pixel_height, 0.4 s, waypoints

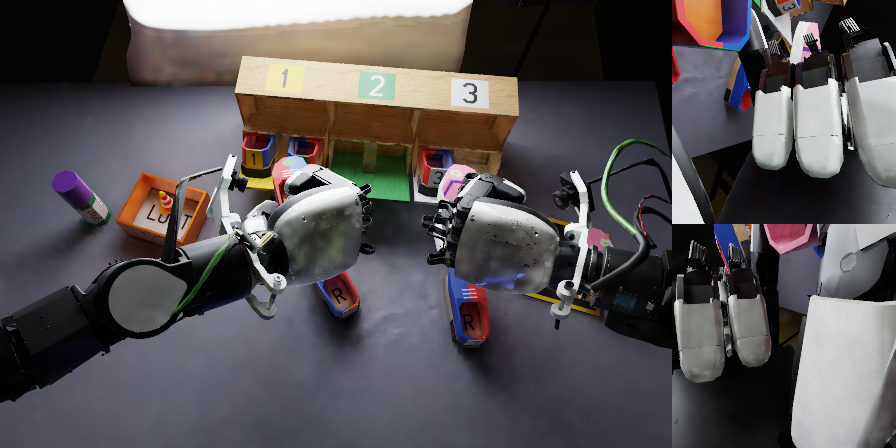R 157 554 259, -17 92 35, 98 21 -6, 38, tips 39 103 69, 43 40 74, 22 73 5, 37 71 -9, 48 71 -25. L -43 546 261, -7 98 21, 98 3 20, 37, tips 44 -103 71, 44 -39 74, 22 -72 11, 34 -72 -3, 47 -70 -18. Camera 726, 0 92 40, 100 0 0

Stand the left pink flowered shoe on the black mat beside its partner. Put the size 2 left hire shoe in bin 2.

R537237136511517486482r500500500 L336180167479526496482t500500500
